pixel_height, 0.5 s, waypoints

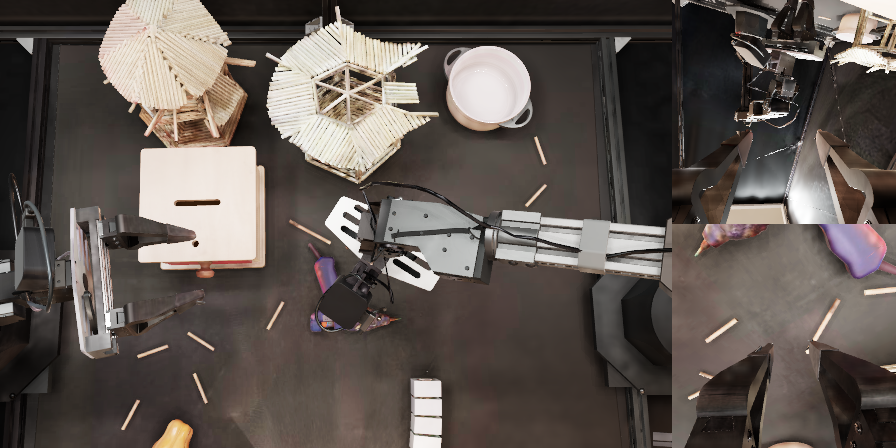R 72 812 95, 3 100 0, -84 3 54, 26. L -147 626 58, 98 9 19, -20 21 96, 58. Camera 871, 1 99 16, 100 -1 0

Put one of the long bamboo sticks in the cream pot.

R367242037500497502501 L189265245
